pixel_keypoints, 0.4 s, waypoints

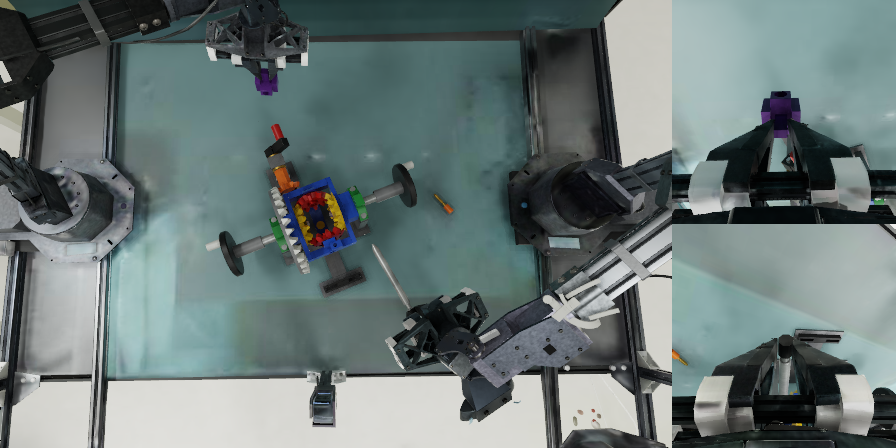R 132 152 665, -21 -2 98, -86 49 -18, 13. L -122 -259 687, -6 20 98, 100 3 5, 11. Camera 797, 2 -16 -99

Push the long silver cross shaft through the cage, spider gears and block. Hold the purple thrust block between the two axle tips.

R577703439546667446536675445 L428225375446298398433299399
